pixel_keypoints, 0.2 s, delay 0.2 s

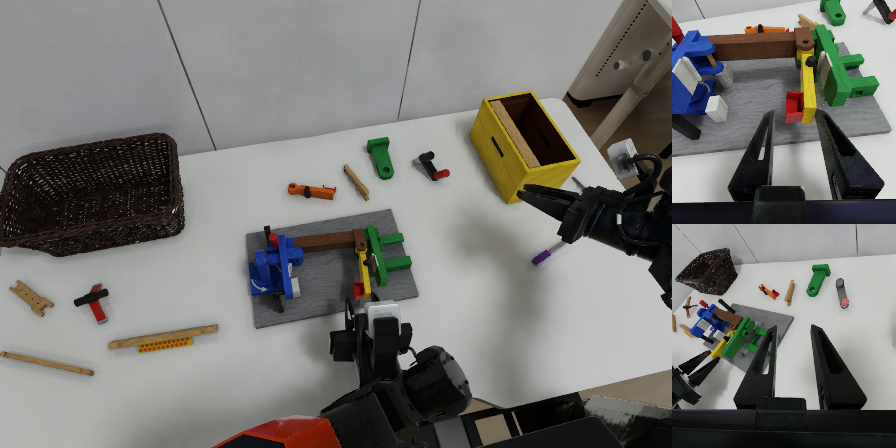R 278 -45 589, -73 -41 55, 67 -32 66, 27. L 38 117 631, -16 -64 76, 99 -6 15, 34. Camera 671, 0 -51 -86

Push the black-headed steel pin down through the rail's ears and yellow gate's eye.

R822493567731451607745440583 L516755382528633406479640408
